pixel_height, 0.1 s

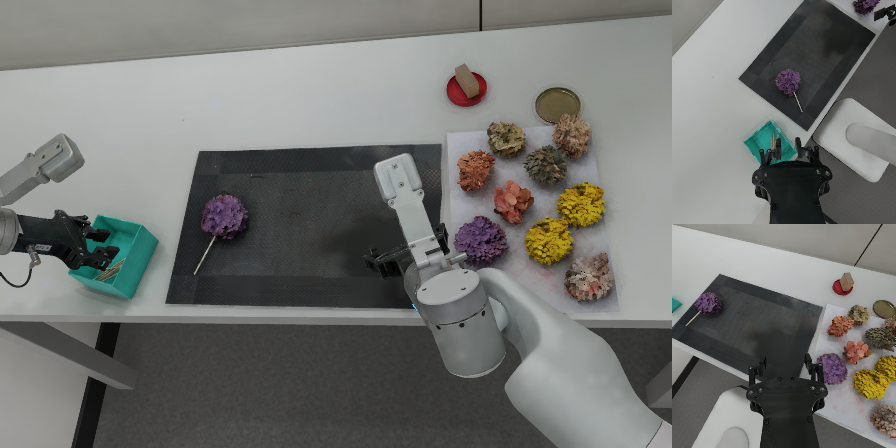R -62 759 354, -25 70 67, 94 1 34, 70. L -474 729 376, 39 89 25, 57 -2 -82, 27. Camera 853, -17 88 45, 98 19 0

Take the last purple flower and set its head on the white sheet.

R355234096502494501501 L110248123503499494501
